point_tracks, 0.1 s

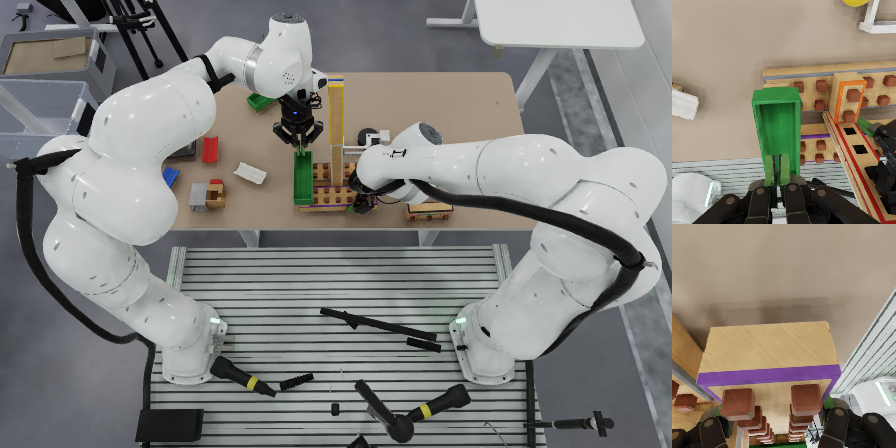R 40 -74 1138, -49 37 79, 2 91 -41, 65. L -96 -201 1065, 1 63 78, 100 -3 1, 3. Camera 1043, -1 -41 -91
0: (373.2, 179.7, 1.043)
1: (349.2, 185.7, 1.155)
2: (350.2, 211.6, 1.121)
10: (296.5, 112.3, 0.971)
11: (304.8, 149.9, 1.065)
12: (296.4, 150.1, 1.064)

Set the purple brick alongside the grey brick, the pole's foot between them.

0: (372.9, 179.9, 1.046)
1: (349.2, 192.0, 1.149)
2: (349.7, 205.4, 1.131)
10: (296.6, 112.4, 0.971)
11: (304.8, 149.9, 1.065)
12: (296.4, 150.1, 1.065)
